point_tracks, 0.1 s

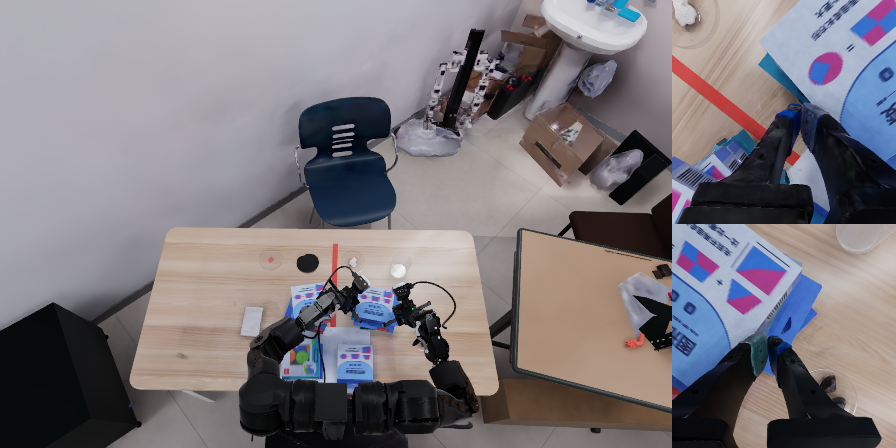R 193 272 1281, -29 1 96, 90 -35 27, 0. L 59 249 1299, 38 16 91, 59 72 -37, 0. Camera 1370, 0 -50 -86
0: (413.2, 316.2, 1.166)
1: (392.9, 309.4, 1.278)
2: (398.2, 306.9, 1.284)
10: (340.2, 300.8, 1.190)
11: (355.8, 302.4, 1.295)
12: (352.0, 297.6, 1.303)

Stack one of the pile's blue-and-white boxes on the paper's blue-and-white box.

0: (408.9, 327.7, 1.138)
1: (386.4, 320.1, 1.247)
2: (391.6, 317.2, 1.253)
10: (339.5, 314.9, 1.156)
11: (357.4, 315.3, 1.259)
12: (353.6, 310.4, 1.267)
